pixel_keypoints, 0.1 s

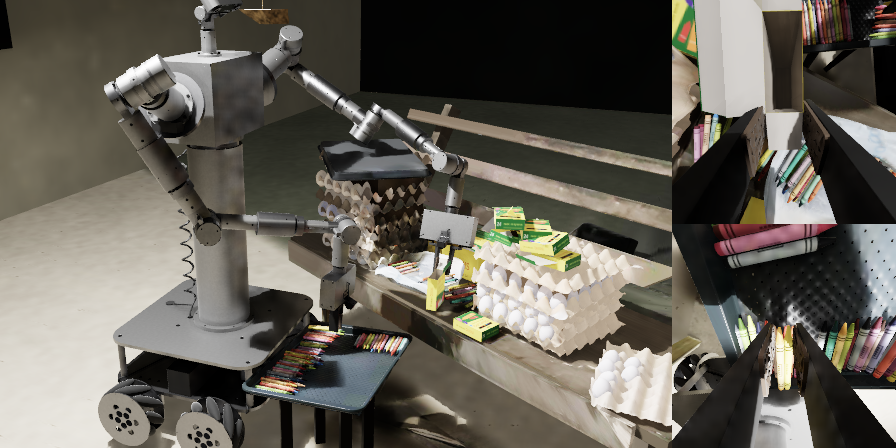R -2 282 1905, -6 95 30, -39 25 -89, 14. L 300 129 1945, -17 99 3, -88 -16 44, 28. Camera 884, 0 -94 -34

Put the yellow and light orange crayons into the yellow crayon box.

R503572491509629488505636492 L611505497598565498611569500
